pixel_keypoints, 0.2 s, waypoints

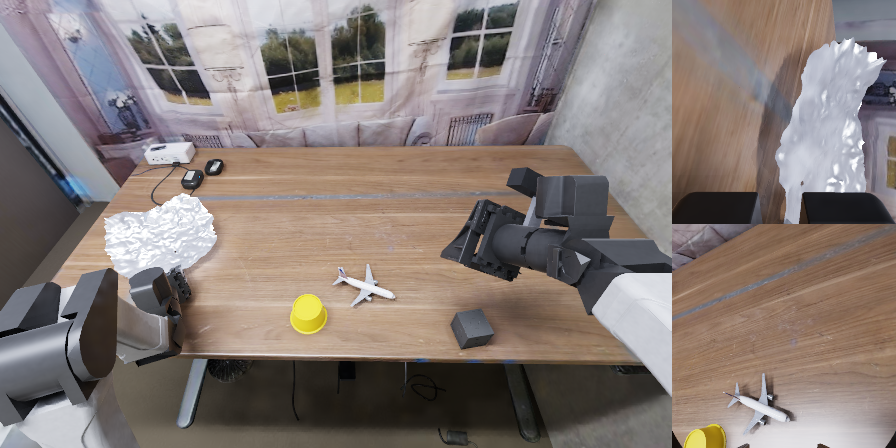R 210 61 552, -29 -9 95, 89 33 30, 50. L -373 107 764, -50 -30 82, -22 -87 -45, 2. Camera 645, -2 -69 -73

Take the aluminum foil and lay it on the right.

R667583536595546519623569527 L349598486342558488345565484
